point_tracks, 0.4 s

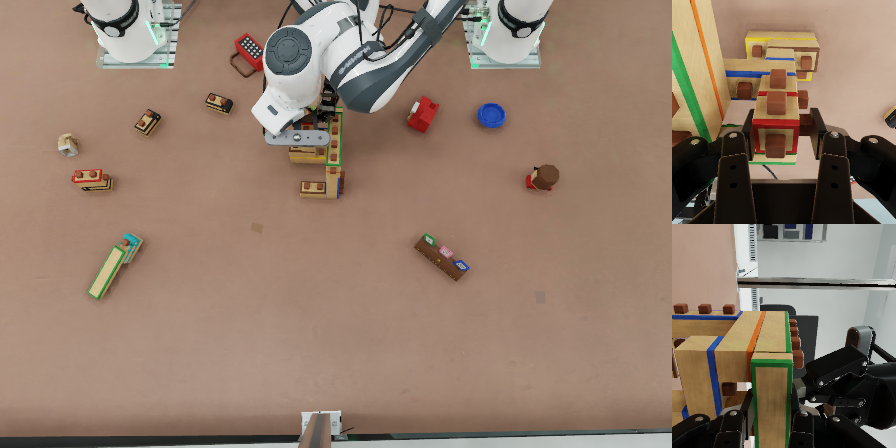R -25 -258 1008, -27 91 -32, 2 -32 -95, 31. L -71 -228 994, -1 6 100, -100 -1 -1, 43. Camera 1050, 2 -32 -95
0: (339.2, 66.9, 1.046)
1: (325.1, 115.7, 1.032)
2: (325.0, 102.9, 0.984)
10: (300.4, 103.6, 0.874)
11: (290.0, 121.0, 0.994)
12: (318.4, 121.4, 0.994)

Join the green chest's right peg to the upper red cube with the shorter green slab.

0: (339.3, 67.0, 1.046)
1: (325.2, 112.7, 1.020)
2: (325.1, 106.4, 0.996)
10: (300.3, 103.6, 0.874)
11: (297.8, 121.1, 0.994)
12: (310.5, 121.2, 0.994)
